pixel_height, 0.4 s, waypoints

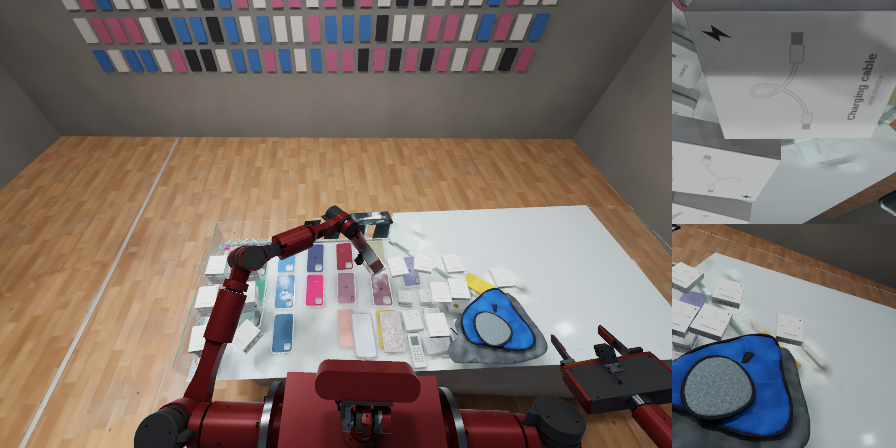R 537 678 229, 3 41 91, 95 -30 10, 92. L 125 968 627, 33 93 18, -48 0 88, 92. Camera 1017, -1 76 65, 100 2 0

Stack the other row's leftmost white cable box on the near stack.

R579338339500500500499 L374260040499501500500
